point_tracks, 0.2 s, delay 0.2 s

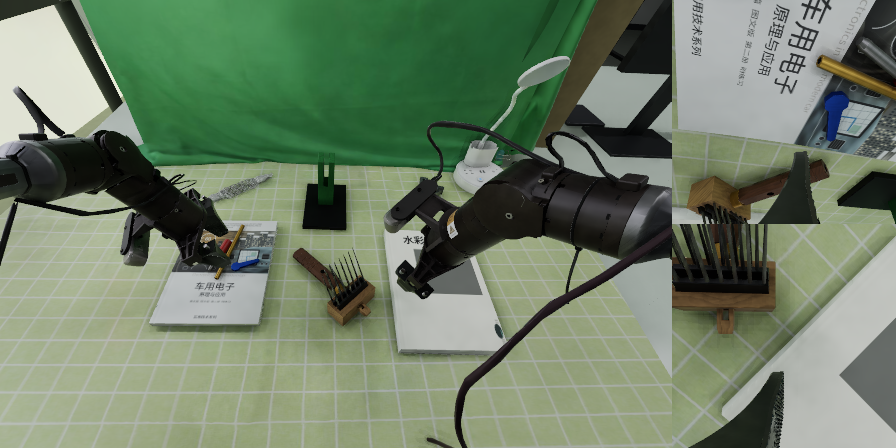R 143 60 484, -15 40 90, 70 -60 38, 98. L -205 37 527, 34 52 78, -29 -73 61, 64. Camera 515, 4 -67 -74
0: (464.1, 233.4, 0.375)
1: (401.8, 286.1, 0.461)
2: (445.2, 238.6, 0.506)
10: (166.6, 206.9, 0.433)
11: (218.7, 227.7, 0.553)
12: (221.3, 264.6, 0.502)

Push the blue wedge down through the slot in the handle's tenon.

0: (466.0, 231.0, 0.373)
1: (402.7, 283.6, 0.460)
2: (447.0, 236.2, 0.504)
10: (158.6, 211.3, 0.435)
11: (212.4, 231.4, 0.554)
12: (217.2, 267.2, 0.502)
